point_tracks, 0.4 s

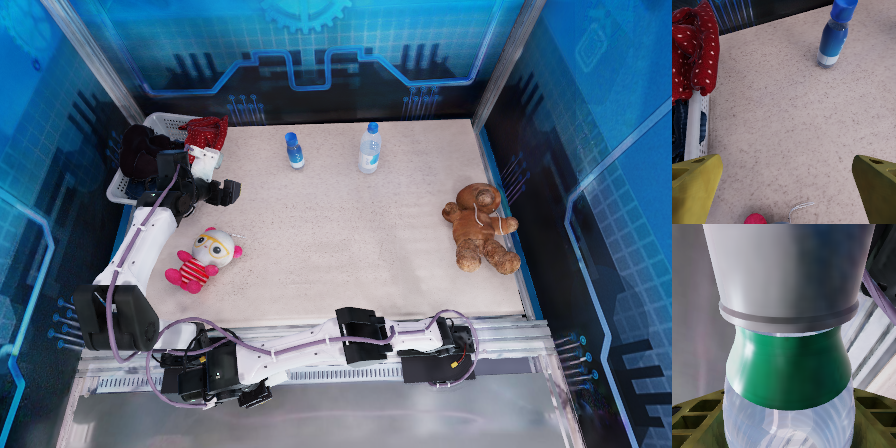R -181 359 825, 5 44 90, -37 -82 42, 55. L -307 -111 938, 24 -30 92, 95 28 -16, 84. Camera 978, -1 -46 -89
0: (243.9, 375.0, 0.718)
1: (262.9, 394.7, 0.809)
2: (253.8, 362.0, 0.841)
10: (191.9, 191.7, 0.827)
11: (237.7, 187.1, 0.930)
12: (202.4, 176.8, 0.946)

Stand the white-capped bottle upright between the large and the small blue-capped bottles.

0: (245.2, 372.8, 0.718)
1: (263.1, 390.7, 0.812)
2: (254.8, 360.1, 0.841)
10: (191.9, 191.6, 0.827)
11: (237.8, 187.1, 0.930)
12: (202.3, 176.7, 0.946)
